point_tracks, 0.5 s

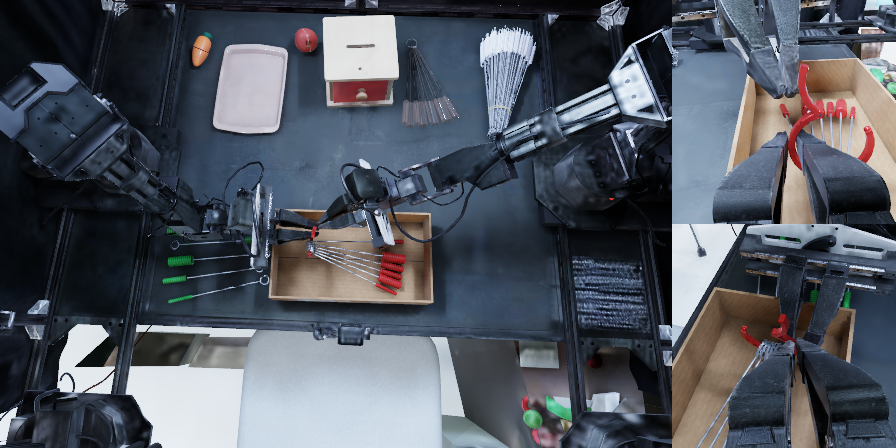R -21 -1 722, -87 33 38, -24 -94 26, 0. L -42 12 757, 100 6 7, -4 97 -25, 5. Camera 831, -1 -25 -97
0: (386.4, 200.0, 0.677)
1: (325.4, 229.0, 0.720)
2: (322.8, 218.4, 0.725)
10: (247.2, 226.7, 0.748)
11: (312.7, 237.3, 0.754)
12: (313.4, 224.3, 0.761)

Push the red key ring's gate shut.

0: (373.9, 197.4, 0.691)
1: (313.4, 225.5, 0.730)
2: (310.8, 215.0, 0.734)
10: (247.3, 226.8, 0.749)
11: (312.7, 236.1, 0.755)
12: (313.3, 225.6, 0.760)
